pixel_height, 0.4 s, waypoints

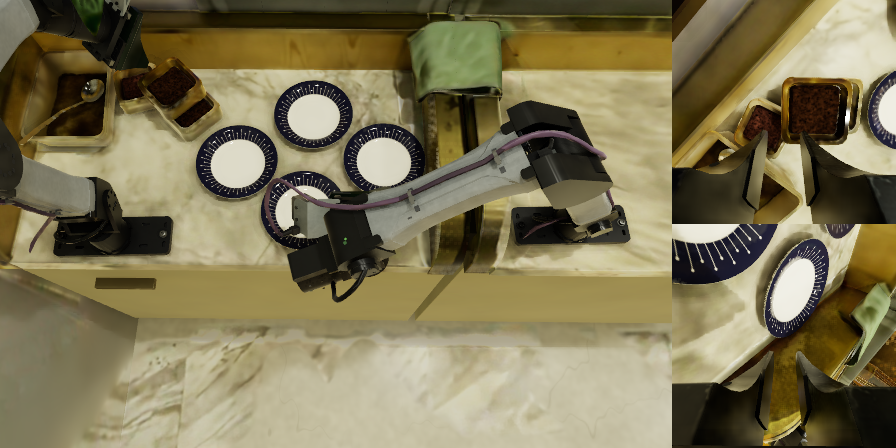R 74 748 320, 0 68 73, 3 -73 68, 23. L -349 699 573, 46 78 44, 69 -1 -72, 35. Camera 830, 0 94 35, 100 0 0

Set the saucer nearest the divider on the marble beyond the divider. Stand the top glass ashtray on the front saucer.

R386197084502500496500 L136053131500500500499
